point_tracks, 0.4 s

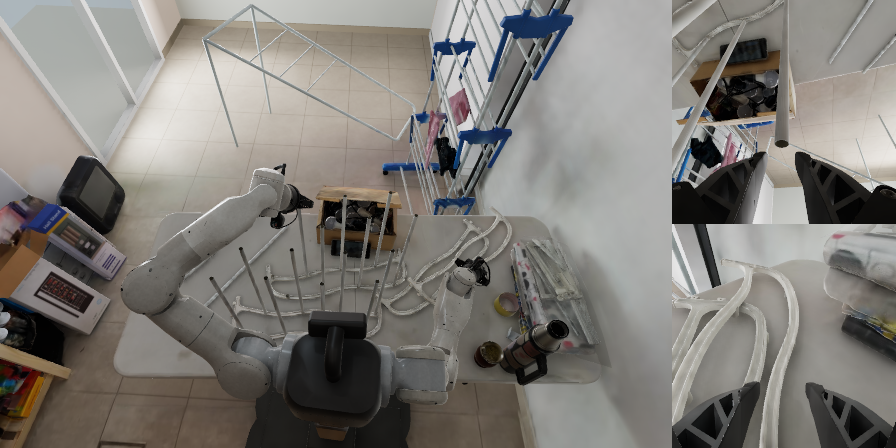R 573 173 1467, 59 -18 79, 70 59 -39, 36. L -117 -71 1068, 15 0 99, -96 -24 15, 21. Camera 1379, 1 -56 -83
0: (468.4, 275.1, 1.372)
1: (471.3, 262.3, 1.478)
2: (483.2, 271.0, 1.456)
10: (284.7, 196.8, 0.950)
11: (289.9, 198.4, 1.071)
12: (303.1, 201.6, 1.065)

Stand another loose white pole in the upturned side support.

0: (468.3, 275.1, 1.372)
1: (471.3, 262.3, 1.478)
2: (483.1, 271.1, 1.456)
10: (284.0, 194.6, 0.941)
11: (289.3, 196.0, 1.063)
12: (302.8, 199.1, 1.057)
